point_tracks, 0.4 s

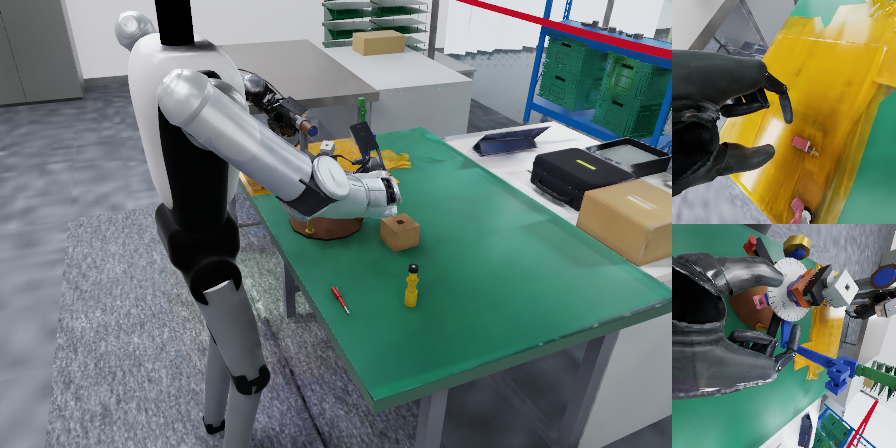R 34 -148 1403, -76 -2 65, 60 -41 69, 53, tips 81 125 75, 41 144 147, 26 99 68, 2 107 72, -20 113 68. L -153 -261 1762, 1 100 4, -90 3 -44, 35, tips 52 -123 93, 6 -134 148, -8 -97 68, -29 -99 69, -49 -97 67. Camera 768, 0 -86 -51
0: (387.2, 164.6, 1.325)
1: (340.8, 171.6, 1.378)
2: (357.2, 162.1, 1.428)
3: (0.081, 0.125, 0.075)
4: (0.041, 0.144, 0.147)
5: (0.026, 0.099, 0.068)
6: (0.002, 0.107, 0.072)
7: (-0.020, 0.113, 0.068)
10: (288.6, 106.8, 1.757)
11: (281.2, 143.6, 1.750)
12: (297.0, 144.2, 1.774)
13: (0.052, -0.123, 0.093)
14: (0.006, -0.134, 0.148)
15: (-0.008, -0.097, 0.068)
16: (-0.029, -0.099, 0.069)
17: (-0.049, -0.097, 0.067)

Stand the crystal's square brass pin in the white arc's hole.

0: (387.2, 164.6, 1.325)
1: (340.3, 171.9, 1.376)
2: (357.6, 161.8, 1.430)
6: (0.002, 0.107, 0.071)
10: (288.4, 115.8, 1.775)
11: (280.9, 152.2, 1.764)
12: (297.7, 152.7, 1.793)
13: (0.052, -0.123, 0.092)
14: (0.006, -0.133, 0.148)
